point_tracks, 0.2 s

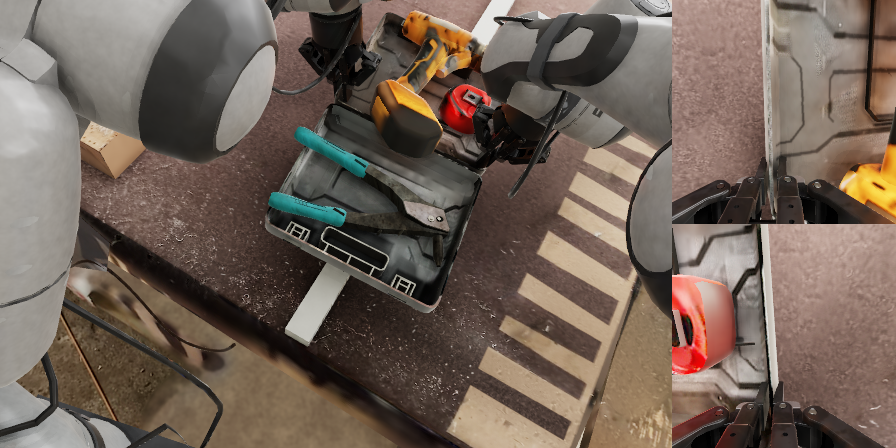R 240 -106 941, -27 38 88, 85 53 3, 9. L 12 -215 958, 9 55 83, 90 31 -30, 11. Camera 847, 11 -47 -88
0: (529.1, 116.7, 0.835)
1: (479.1, 152.8, 0.940)
2: (494.2, 162.4, 0.941)
10: (337.1, 29.7, 0.858)
11: (352.1, 93.4, 0.953)
12: (334.6, 88.7, 0.962)

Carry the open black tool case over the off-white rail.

0: (558.9, 114.4, 0.825)
1: (505.1, 150.5, 0.930)
2: (515.5, 157.4, 0.931)
10: (372.1, 28.9, 0.861)
11: (380.8, 91.7, 0.957)
12: (369.6, 88.6, 0.963)
